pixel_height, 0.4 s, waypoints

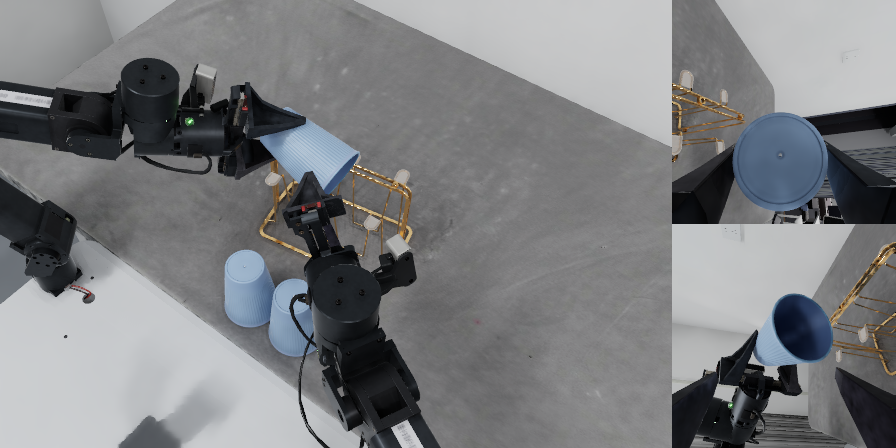R -15 607 453, -16 5 99, 20 98 -2, 98. L -52 612 571, 96 21 18, 25 -95 -20, 64. Camera 896, 1 82 58, 100 -1 0

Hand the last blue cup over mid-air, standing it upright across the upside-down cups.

R321194302502511522501 L285126302481496475460
